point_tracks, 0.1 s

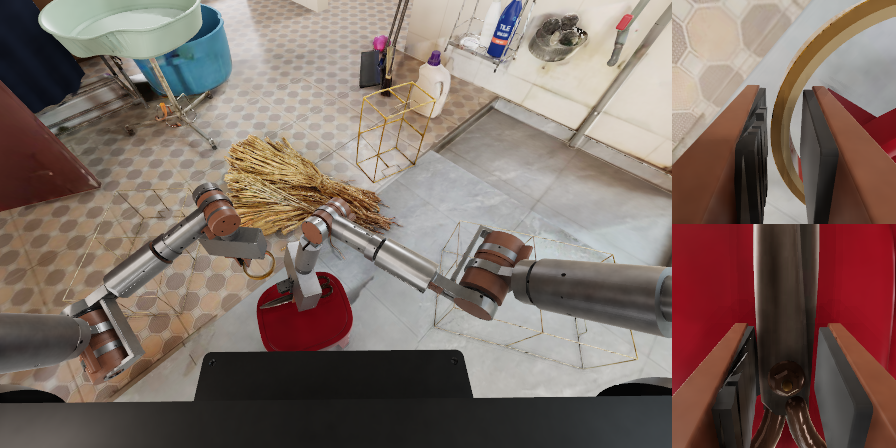R -108 188 782, -23 62 75, -35 -78 53, 20. L -255 103 813, 0 56 83, 100 8 -5, 12. Base. Camera 955, 0 -56 -83
0: (302.3, 271.9, 0.691)
1: (297.8, 300.7, 0.771)
2: (293.7, 287.2, 0.792)
10: (232.3, 238.6, 0.714)
11: (250.4, 261.4, 0.813)
12: (239.3, 260.4, 0.814)
base: (0.000, 0.000, 0.000)

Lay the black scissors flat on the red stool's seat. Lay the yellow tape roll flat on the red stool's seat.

0: (303.8, 275.4, 0.707)
1: (298.6, 300.2, 0.791)
2: (296.6, 293.6, 0.802)
10: (232.4, 238.7, 0.714)
11: (248.4, 261.3, 0.813)
12: (241.4, 260.7, 0.814)
